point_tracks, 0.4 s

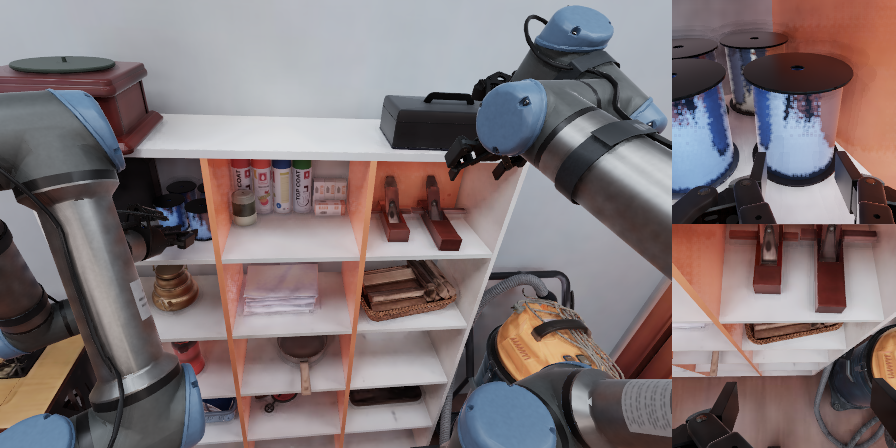R 274 -94 708, -9 48 87, 99 -3 12, 88. L -411 19 970, 30 -19 94, 94 22 -25, 49. Camera 593, 6 -85 -52
0: (502.8, 135.4, 0.603)
1: (447.0, 177.4, 0.702)
2: (497.7, 176.8, 0.715)
10: (152.3, 241.1, 0.858)
11: (197.0, 233.7, 0.962)
12: (176.2, 228.1, 0.979)

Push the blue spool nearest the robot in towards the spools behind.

10: (160.8, 238.7, 0.873)
11: (201.7, 230.5, 0.981)
12: (179.9, 226.1, 0.994)
